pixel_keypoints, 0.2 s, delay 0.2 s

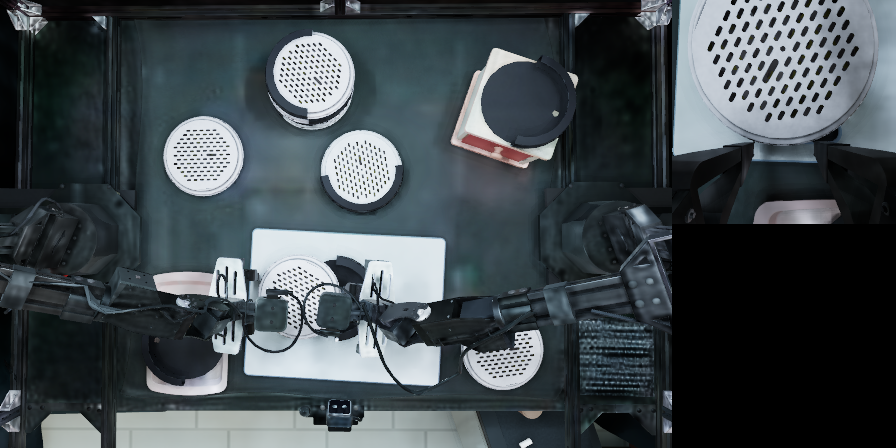R 18 126 806, -49 -4 87, -11 99 -2, 5. L -145 128 821, 35 2 94, -3 100 -1, 50. Camera 867, -1 -3 -100

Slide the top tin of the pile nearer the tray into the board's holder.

R547627516508599513507615513 L388625499430638495432584496
